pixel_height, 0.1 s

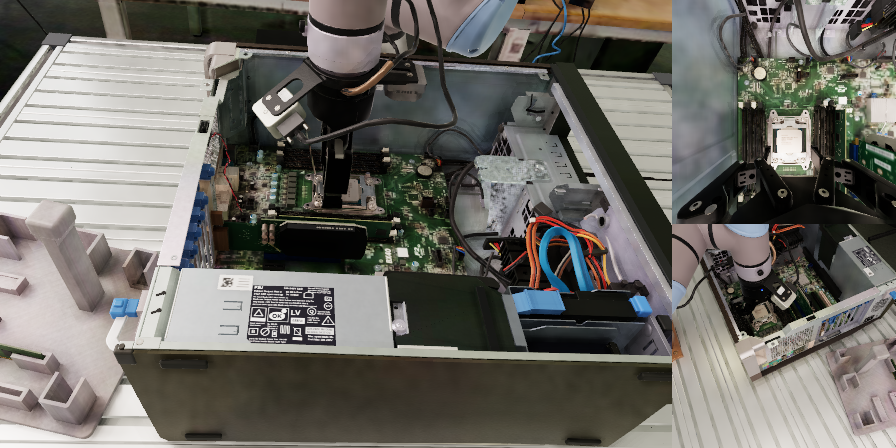R 30 451 488, -1 100 -1, 2 -1 -100, 67. Camera 492, 6 73 68, 100 -8 0

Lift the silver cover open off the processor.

R331183038499500499499
